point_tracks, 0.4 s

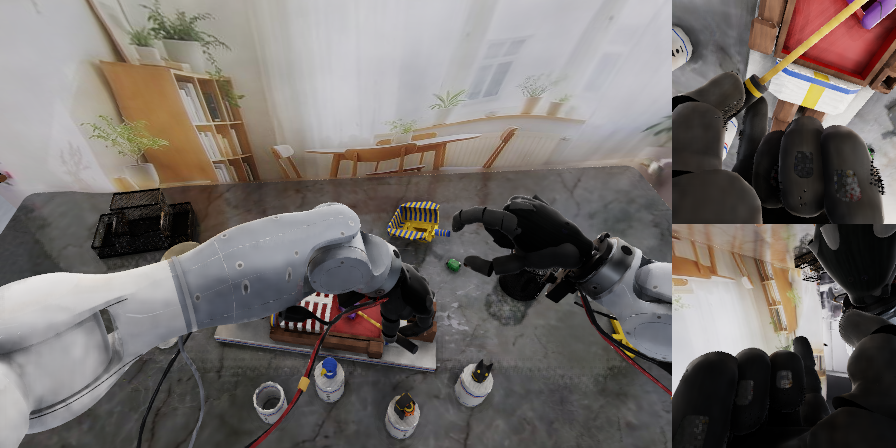R 184 28 572, -88 34 33, 26 93 -26, 37, tips -20 -127 218, -6 -167 203, -6 -114 116, 1 -118 100, 4 -112 83. L 104 187 657, -10 97 24, 69 -11 72, 12, tips -6 158 190, 0 165 181, -14 134 98, -5 130 90, 3 129 80. Camera 711, -2 -66 -75
0: (553.5, 214.9, 0.532)
1: (457.9, 225.3, 0.579)
2: (471.5, 262.8, 0.564)
3: (-0.020, -0.127, 0.218)
4: (-0.006, -0.167, 0.203)
5: (-0.006, -0.114, 0.116)
6: (0.001, -0.118, 0.100)
7: (0.004, -0.112, 0.083)
10: (409.1, 269.3, 0.629)
11: (404.4, 334.9, 0.668)
12: (393.3, 340.8, 0.646)
13: (-0.006, 0.158, 0.190)
14: (0.000, 0.165, 0.181)
15: (-0.014, 0.134, 0.098)
16: (-0.005, 0.130, 0.090)
17: (0.003, 0.129, 0.080)

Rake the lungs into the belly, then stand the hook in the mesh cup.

0: (553.5, 214.8, 0.532)
1: (457.7, 224.5, 0.579)
2: (471.9, 263.6, 0.564)
3: (-0.020, -0.127, 0.217)
10: (415.5, 256.6, 0.604)
11: (408.4, 326.5, 0.639)
12: (401.3, 330.2, 0.625)
13: (-0.007, 0.158, 0.190)
14: (0.000, 0.166, 0.181)
